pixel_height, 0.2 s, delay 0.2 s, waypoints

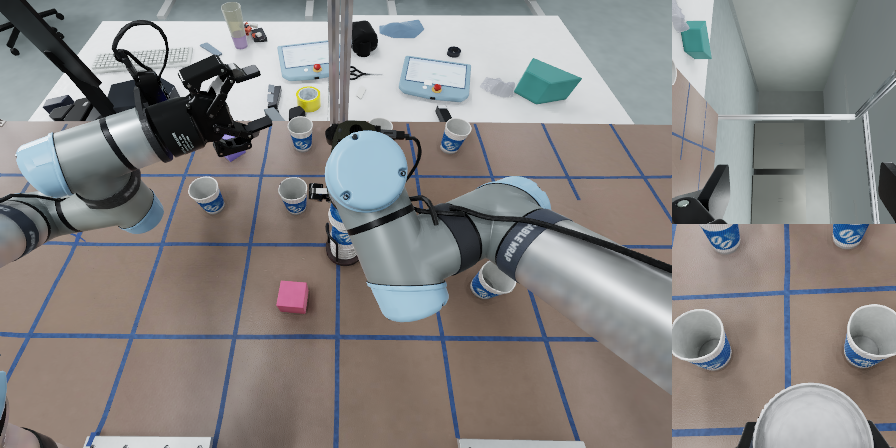R 24 482 336, -1 87 50, 100 3 -3, 61. L -112 306 405, 86 0 50, 0 -100 0, 88. Camera 734, 0 87 49, 100 0 0

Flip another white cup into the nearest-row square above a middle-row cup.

R328157291511517552499 L265097428500500500499
